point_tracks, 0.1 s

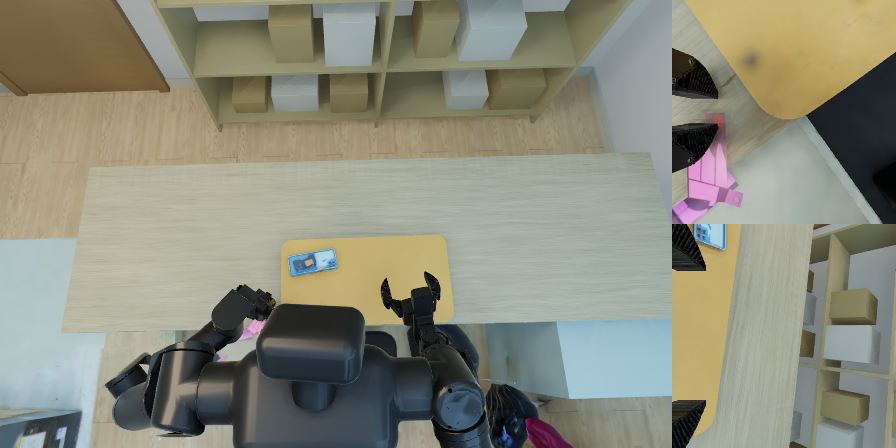R 197 147 1199, -12 -61 78, 98 -18 1, 105. L -227 282 1370, 1 31 95, -57 79 -25, 22. Camera 1406, -1 -31 -95
0: (415.6, 307.1, 1.105)
1: (383.1, 278.8, 1.198)
2: (425.9, 271.1, 1.199)
10: (260.0, 305.4, 1.256)
11: (262.9, 315.3, 1.365)
12: (270.7, 304.5, 1.375)

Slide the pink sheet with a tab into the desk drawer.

10: (260.3, 305.6, 1.259)
11: (263.2, 315.4, 1.368)
12: (270.9, 304.8, 1.378)
